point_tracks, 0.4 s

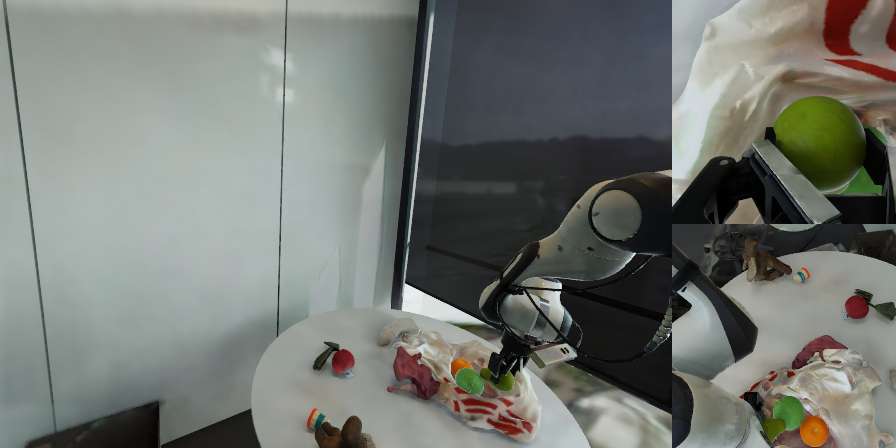R 502 465 808, -14 95 29, -93 -2 -37, 63. Camera 639, 7 -99 -14
0: (515.4, 345.6, 0.773)
1: (511.6, 375.2, 0.824)
2: (492.4, 380.6, 0.793)

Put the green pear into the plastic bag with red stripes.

0: (515.3, 345.5, 0.773)
1: (513.0, 374.8, 0.826)
2: (490.8, 381.1, 0.790)
